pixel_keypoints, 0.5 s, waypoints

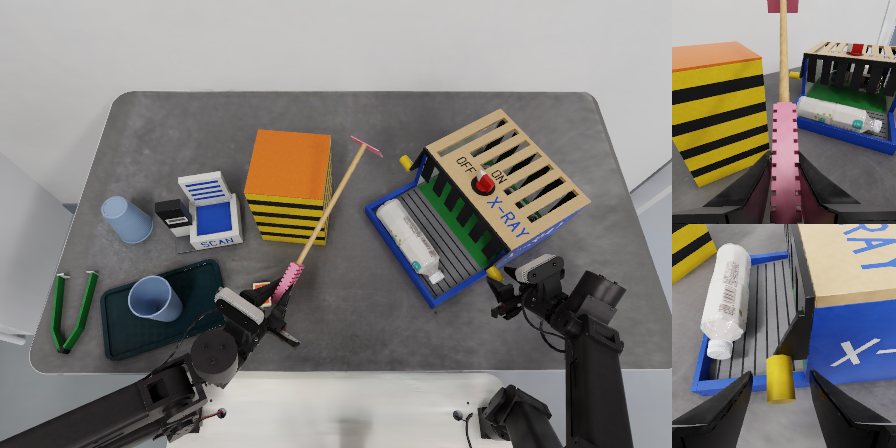R 327 106 812, -42 -36 83, 88 -37 28, 46. L -91 113 725, 53 -63 57, 84 49 -23, 18. Camera 893, 0 -43 -90

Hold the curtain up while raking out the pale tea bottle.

R723626463654587464681577477 L405673500454598503445590497
